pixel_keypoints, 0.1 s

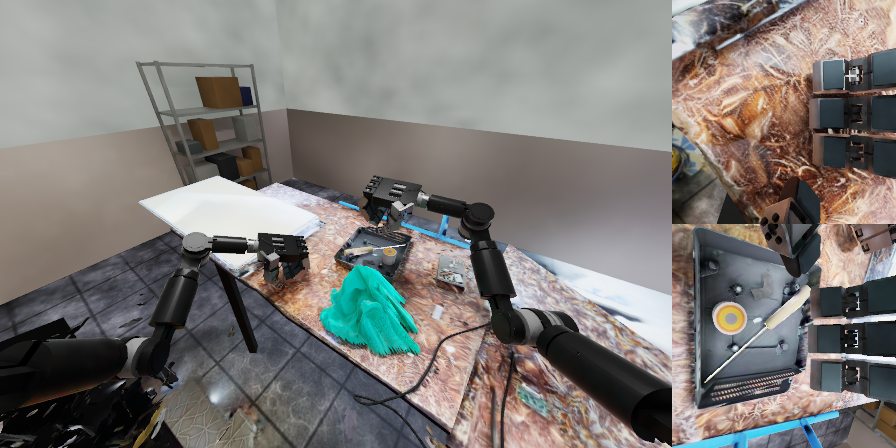R 132 9 763, 2 75 66, 40 60 -69, 18, tips -113 -70 126, -94 -93 123, -71 -111 123, -47 -128 115. L -167 199 766, -26 88 40, 50 -23 83, 21, tips -111 71 127, -95 95 123, -71 112 121, -49 132 116. Base. Camera 601, 0 -83 -55

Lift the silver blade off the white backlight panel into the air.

R543460500537500496541508505t500500500i500500500m500500500r500500500 L458545502455584497448591509t500500500i501499500m500500500r501499500 B500500500
